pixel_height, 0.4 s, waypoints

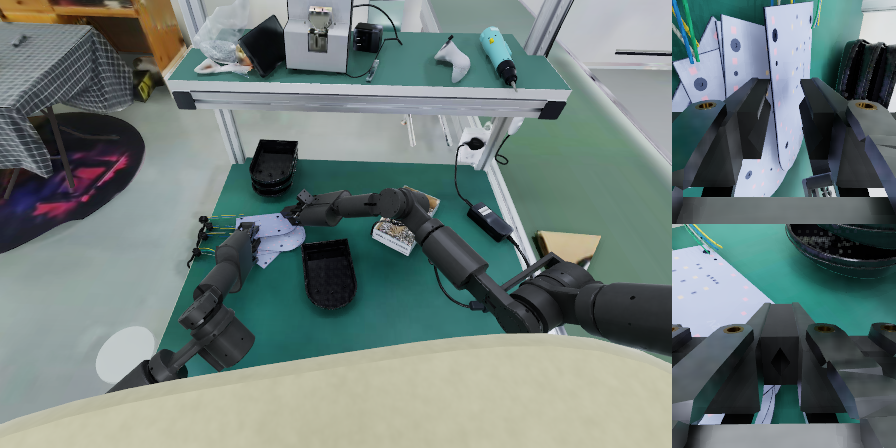R -129 643 559, -68 58 44, 54 -1 84, 0. L -203 634 474, 0 57 82, -2 -82 57, 20. Base. Head -8 51. Camera 668, 0 78 63, 100 0 0

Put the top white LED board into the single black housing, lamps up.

R288215022499499498500 L254236034500500501499 B500500500 E501500
